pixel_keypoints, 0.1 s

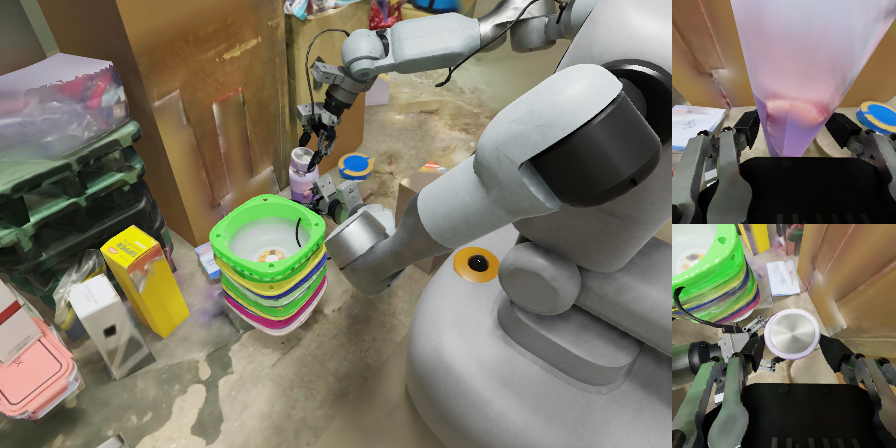R -80 -162 1212, -48 72 50, -41 -68 60, 67. L -89 -80 1304, -59 -28 76, 77 -48 43, 75. Camera 1053, 0 -67 -74

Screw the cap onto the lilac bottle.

R492348498474420501465391500 L493472500479445498454467501
